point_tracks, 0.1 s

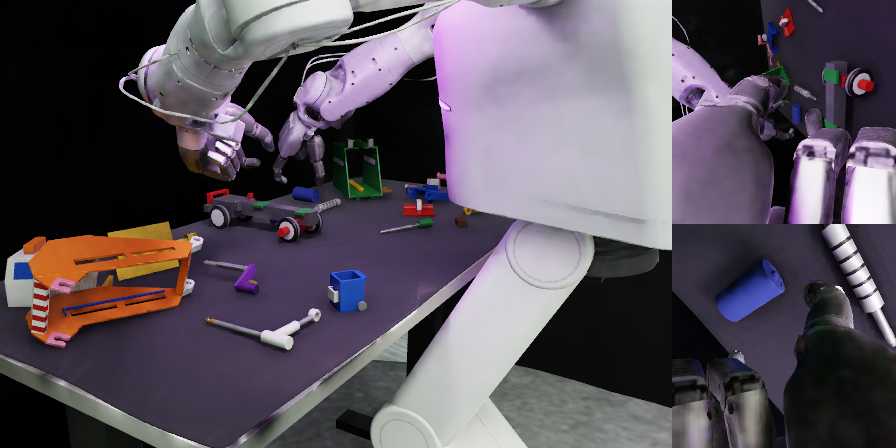R -75 -109 1455, 22 76 61, 90 9 -43, 78, tips -50 -50 203, -49 -141 201, -18 -75 99, 1 -78 91, 19 -87 80. L -120 -111 1008, 77 31 55, -62 55 56, 27, tips -43 78 197, -42 113 197, -17 75 101, 3 76 93, 21 82 84. Camera 338, 0 -97 -26
0: (290.8, 133.8, 1.382)
1: (286.1, 176.3, 1.476)
2: (322.7, 178.6, 1.434)
3: (-0.050, -0.050, 0.203)
4: (-0.049, -0.141, 0.201)
5: (-0.018, -0.075, 0.099)
6: (0.001, -0.078, 0.091)
7: (0.019, -0.087, 0.080)
10: (195.7, 126.0, 0.942)
11: (254.1, 164.3, 1.022)
12: (270.3, 146.5, 0.995)
13: (-0.043, 0.078, 0.197)
14: (-0.042, 0.113, 0.197)
15: (-0.017, 0.075, 0.101)
16: (0.003, 0.076, 0.093)
17: (0.021, 0.082, 0.084)

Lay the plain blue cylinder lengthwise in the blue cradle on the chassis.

0: (290.8, 134.4, 1.382)
1: (285.1, 176.1, 1.478)
2: (323.0, 178.7, 1.437)
3: (-0.050, -0.051, 0.203)
4: (-0.048, -0.140, 0.201)
10: (195.7, 126.0, 0.942)
11: (253.6, 164.9, 1.023)
12: (270.8, 146.0, 0.994)
13: (-0.043, 0.078, 0.196)
14: (-0.041, 0.112, 0.196)
